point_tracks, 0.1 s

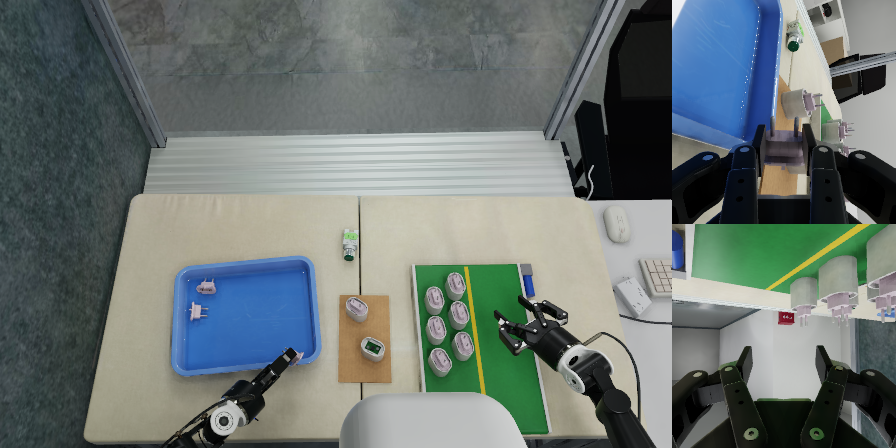R 370 178 1190, -46 -46 76, -86 45 -25, 63. L -104 285 1194, 56 -47 68, 43 -53 -73, 31. Camera 1266, -1 -50 -87
0: (551.4, 342.6, 1.099)
1: (524.3, 298.1, 1.200)
2: (493.9, 316.8, 1.180)
10: (249.9, 395.3, 1.112)
11: (291.8, 352.8, 1.175)
12: (282.9, 361.4, 1.213)

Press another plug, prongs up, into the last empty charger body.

0: (551.3, 342.6, 1.099)
1: (524.4, 298.0, 1.200)
2: (493.6, 317.0, 1.179)
10: (269.9, 398.6, 1.116)
11: (310.7, 356.6, 1.176)
12: (301.5, 358.3, 1.205)
